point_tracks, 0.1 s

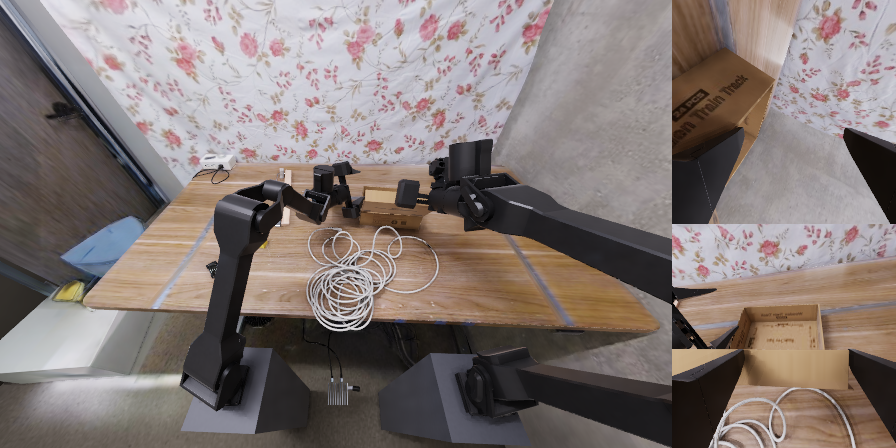R 229 -71 539, -3 -20 98, 99 12 5, 86. L 84 -135 722, 71 -39 59, -23 -92 -33, 85. Camera 543, -1 -69 -72
0: (450.4, 200.5, 0.421)
1: (404.3, 193.9, 0.536)
2: (444.0, 199.1, 0.542)
10: (335.8, 195.9, 0.651)
11: (357.3, 170.1, 0.705)
12: (363.0, 199.6, 0.739)

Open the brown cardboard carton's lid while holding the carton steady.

0: (450.9, 205.1, 0.424)
1: (405.4, 197.9, 0.540)
2: (445.2, 203.1, 0.543)
10: (335.5, 197.7, 0.655)
11: (356.6, 172.5, 0.712)
12: (362.2, 202.0, 0.745)
